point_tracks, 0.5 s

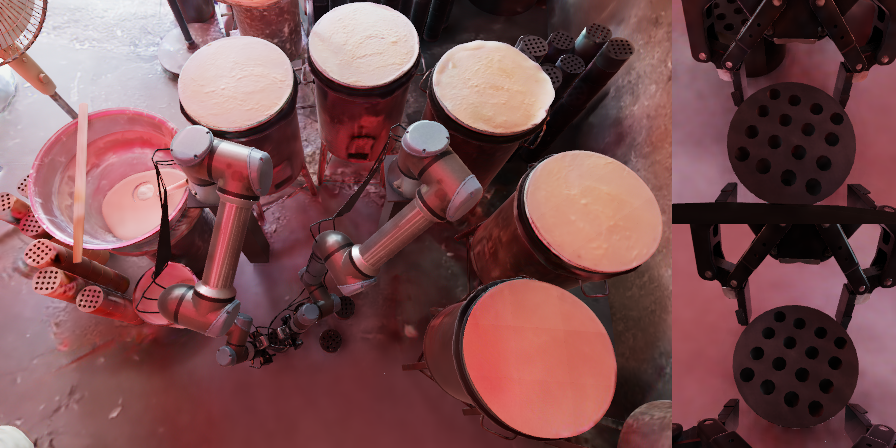R -218 502 1718, -38 51 77, -46 -83 32, 88. L -292 537 1703, 38 15 91, 46 83 -33, 87. Camera 1834, 0 -37 -93
0: (295.0, 328.3, 1.626)
1: (292.2, 347.7, 1.701)
2: (282.1, 325.5, 1.736)
10: (254.5, 349.3, 1.593)
11: (274.9, 356.8, 1.685)
12: (265.1, 334.2, 1.721)

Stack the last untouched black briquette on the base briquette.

0: (293.5, 329.0, 1.625)
1: (290.7, 348.3, 1.700)
2: (280.6, 326.1, 1.735)
10: (256.5, 348.0, 1.597)
11: (276.8, 355.6, 1.689)
12: (267.0, 333.0, 1.724)
